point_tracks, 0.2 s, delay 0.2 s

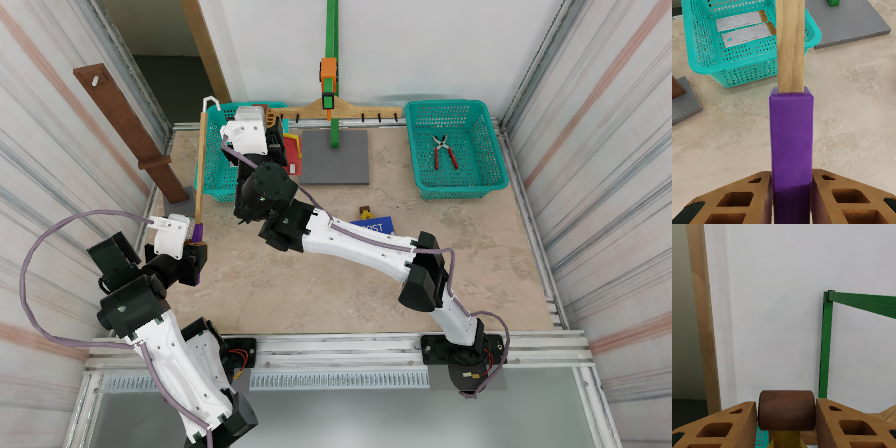R -138 -196 662, 1 -95 31, 100 -1 -4, 27. L -290 45 761, 21 -39 90, 97 22 -13, 16. Camera 950, -1 -49 -87
0: (254.6, 175.7, 0.625)
1: (246.7, 115.5, 0.663)
2: (272.5, 115.1, 0.662)
10: (158.7, 275.6, 0.653)
11: (203.9, 247.9, 0.758)
12: (188.1, 244.0, 0.763)

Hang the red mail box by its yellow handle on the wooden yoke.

0: (254.9, 175.5, 0.623)
1: (249.6, 115.0, 0.661)
2: (267.5, 114.3, 0.659)
10: (158.8, 275.6, 0.653)
11: (200.4, 247.0, 0.760)
12: (191.6, 244.8, 0.762)
